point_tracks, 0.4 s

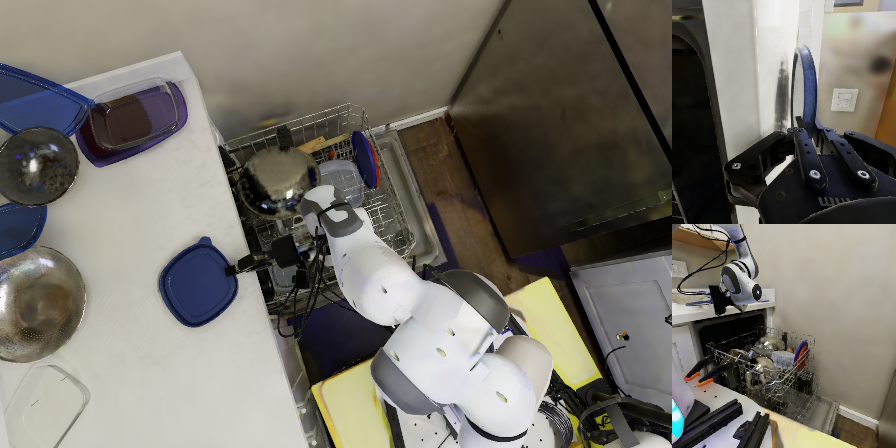R -247 112 1118, -94 34 9, -15 -14 -98, 14. Camera 1160, 0 -19 -98
0: (278.9, 254.4, 1.107)
1: (234.8, 271.4, 1.134)
2: (229.6, 270.8, 1.101)

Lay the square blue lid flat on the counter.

0: (272.7, 254.0, 1.079)
1: (237.2, 270.8, 1.142)
2: (225.3, 271.8, 1.097)
